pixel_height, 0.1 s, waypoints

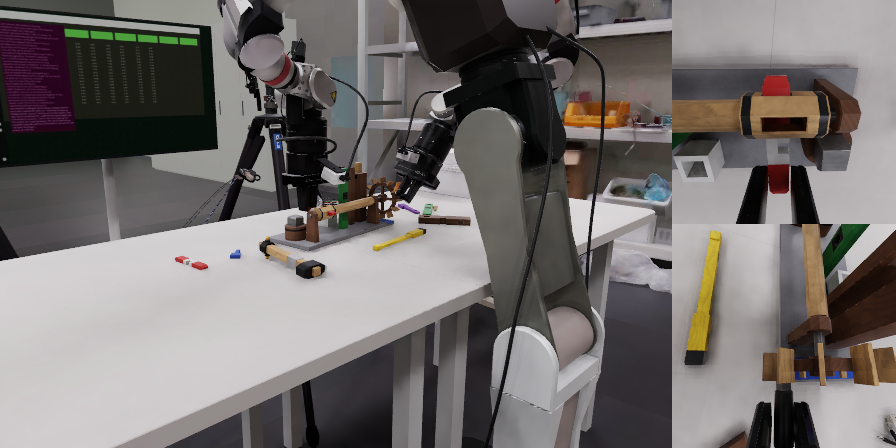R 169 247 1304, -50 82 -29, -74 -23 63, 15. L -66 238 1168, -1 100 0, -64 -1 -77, 15. Camera 316, 0 24 97, 100 0 0

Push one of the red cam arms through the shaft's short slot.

R404197069500500500493 L309205079500500499485
